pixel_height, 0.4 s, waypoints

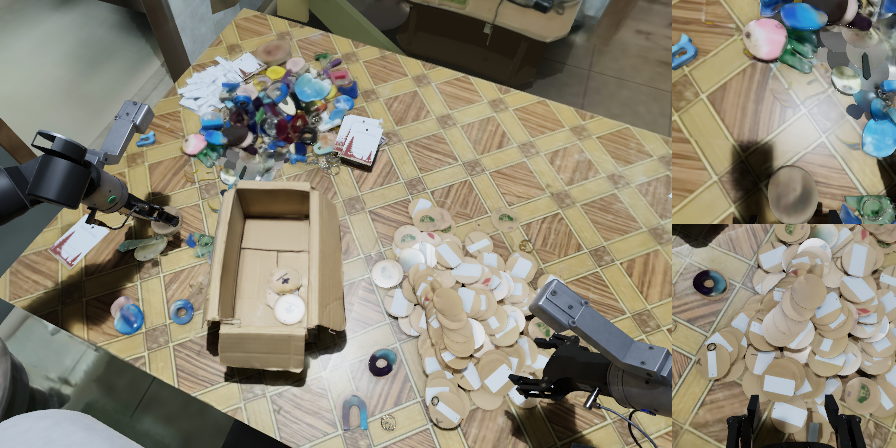R 282 644 130, -32 90 30, 69 0 73, 62. L -339 709 407, 8 96 27, 96 0 -27, 68. Camera 762, 0 88 48, 100 0 0

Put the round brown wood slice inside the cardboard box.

R532362117500500500501 L164220018500500501501
